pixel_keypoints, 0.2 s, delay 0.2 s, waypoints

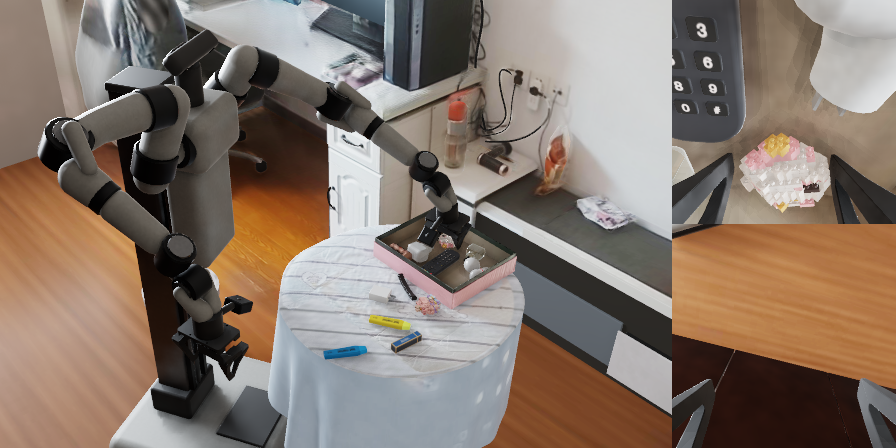R -238 271 1498, -1 82 57, 84 32 -44, 89. L 305 45 2103, 13 71 69, -77 -37 53, 62. Camera 1249, 0 -83 -56

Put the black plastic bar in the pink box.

R372640500356693500399727500 L610478500598516500626536498
